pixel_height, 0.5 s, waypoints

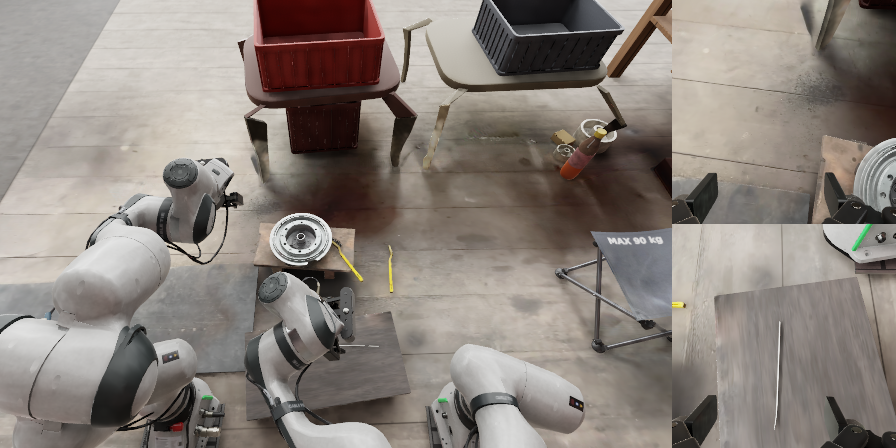R 26 981 290, 41 91 0, 0 1 -100, 89. L -336 885 639, -7 91 41, 99 0 17, 88. Camera 1177, 1 84 55, 100 -1 0

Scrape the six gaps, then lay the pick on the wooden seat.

done
